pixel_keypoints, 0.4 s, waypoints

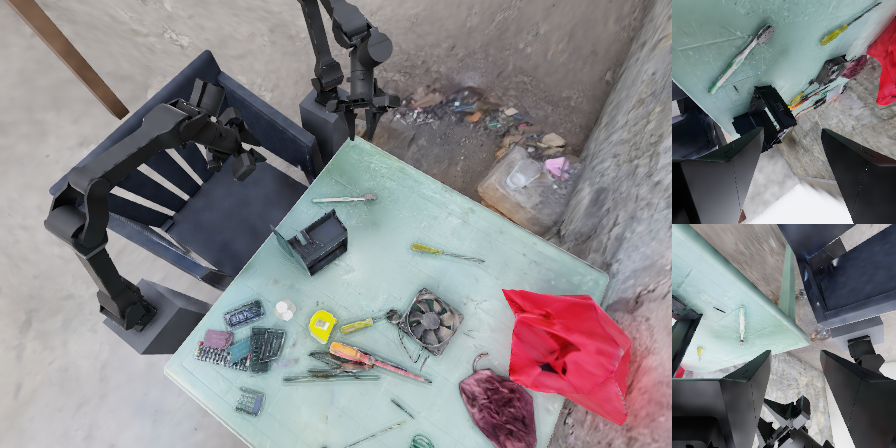R -197 -189 831, 60 9 80, -34 -87 36, 45. L 62 -220 797, 1 98 22, 75 14 -64, 50. Camera 862, 0 -37 -93

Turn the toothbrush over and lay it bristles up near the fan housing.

R384370500428409498422375502 L525292500534368501515369496
